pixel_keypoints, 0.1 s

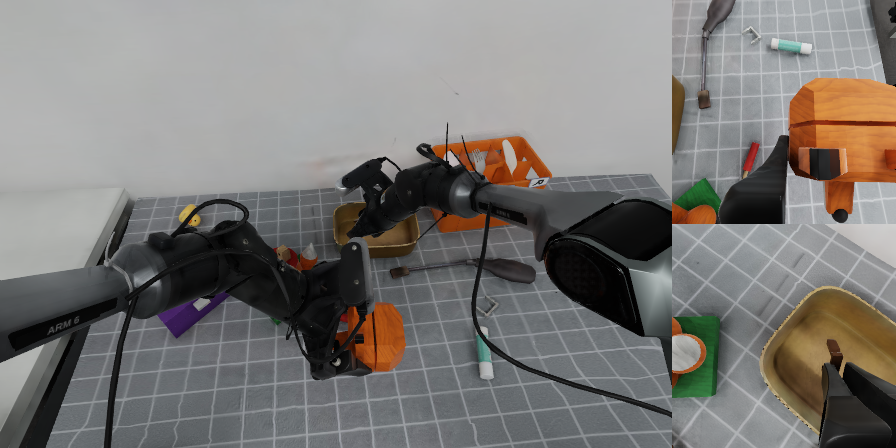R 57 2 730, -30 27 91, 75 -52 40, 7. L 29 145 493, 61 53 59, 1 74 -67, 82. Camera 616, -3 -66 -75

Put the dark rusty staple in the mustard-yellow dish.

R558473509525504510534496506 L462615513520704552521637489
